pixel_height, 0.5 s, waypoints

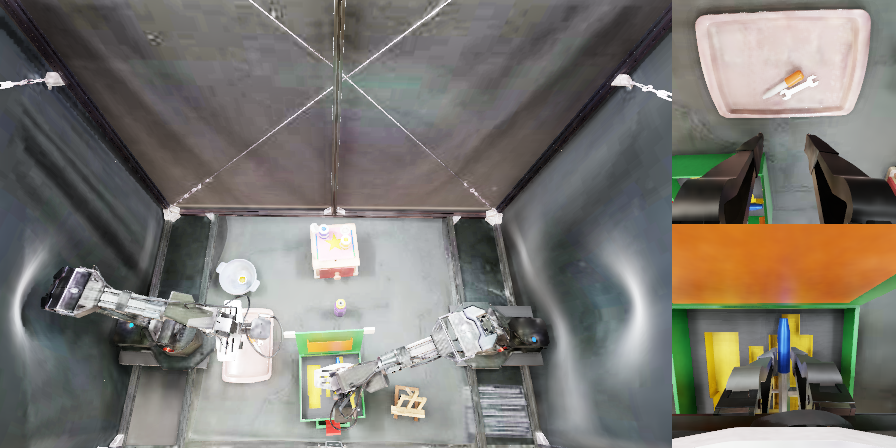R 33 1200 93, -5 99 15, 100 5 5, 13. L -242 1090 176, 17 99 0, -1 0 100, 31. Camera 1248, 2 90 43, 100 -2 0

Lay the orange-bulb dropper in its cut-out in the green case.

R340371029501501497487 L241336158500500500499
